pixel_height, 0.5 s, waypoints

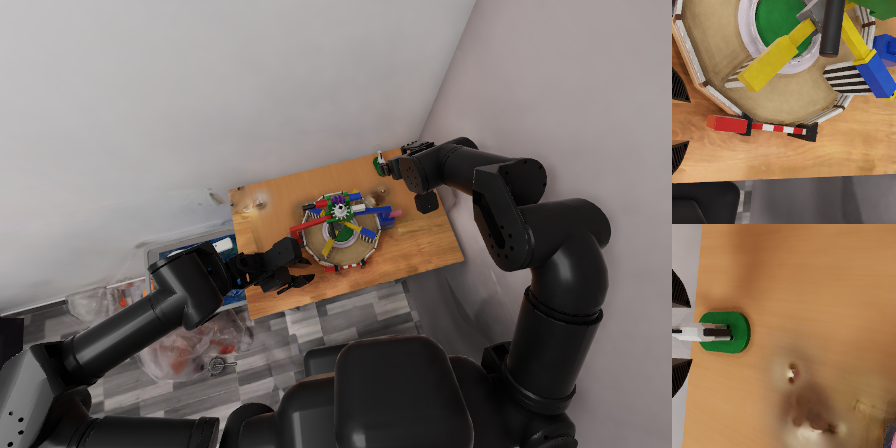R 147 828 456, -20 85 48, -92 1 -40, 33. L -85 809 138, 57 81 14, 32 -6 -95, 24. Camera 908, -1 95 31, 100 1 0

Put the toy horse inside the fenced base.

R383163034500502500500 L307271099500500500501
